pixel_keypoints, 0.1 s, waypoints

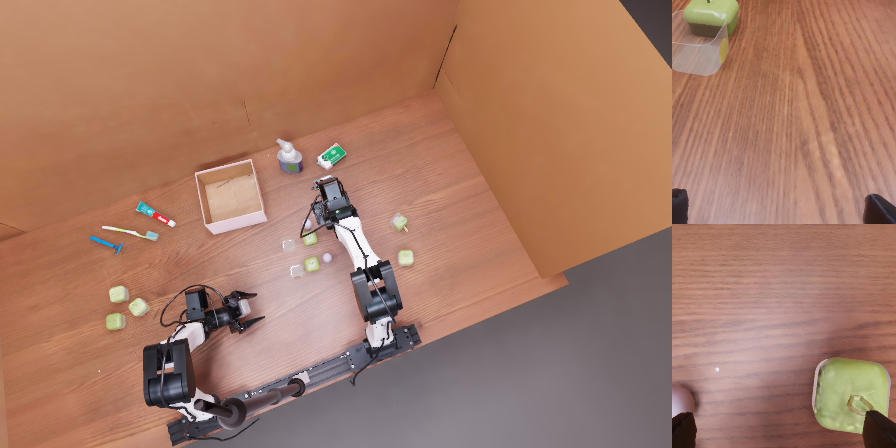R -22 -58 1400, -17 -18 97, 93 -37 9, 65. L -241 252 1370, 84 -18 51, 37 88 -31, 69. Camera 1429, 0 -30 -95

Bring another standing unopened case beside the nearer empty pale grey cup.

R510487500488479497518466498 L383640500427646499416601501
